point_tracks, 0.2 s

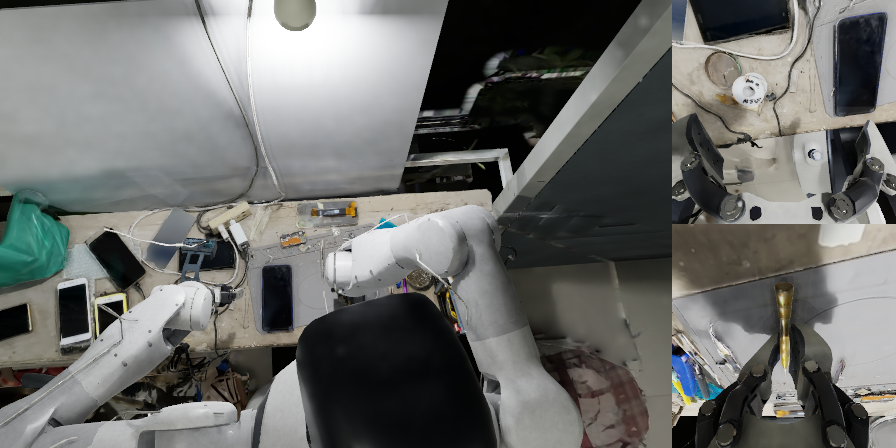R 35 170 1366, 1 32 95, -100 1 0, 7. L -274 148 1233, 3 -2 100, 100 6 -3, 125. Camera 1364, -1 -32 -95
0: (351.0, 281.9, 1.252)
1: (355.5, 292.4, 1.366)
2: (344.5, 292.5, 1.366)
10: (198.8, 298.3, 1.113)
11: (245.9, 292.1, 1.231)
12: (181.6, 288.2, 1.235)

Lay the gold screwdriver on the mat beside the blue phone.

0: (350.9, 280.4, 1.239)
1: (354.0, 291.2, 1.352)
2: (345.8, 291.3, 1.352)
10: (198.7, 298.2, 1.113)
11: (246.0, 292.0, 1.231)
12: (181.4, 288.1, 1.235)
